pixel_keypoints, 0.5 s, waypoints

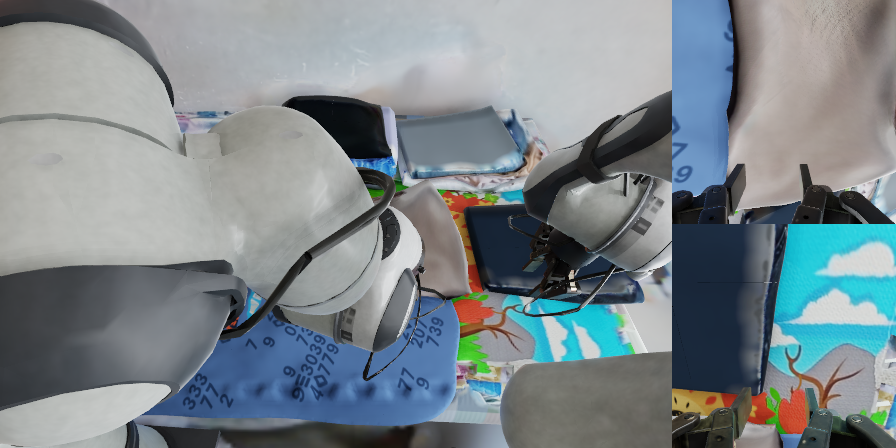R 366 104 798, -15 57 81, -1 81 -58, 48. L 140 77 816, 29 18 94, -12 -97 22, 48. Camera 772, 1 -68 -74

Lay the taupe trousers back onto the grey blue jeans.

R653527523623560516630603518 L482549524500547521504597510
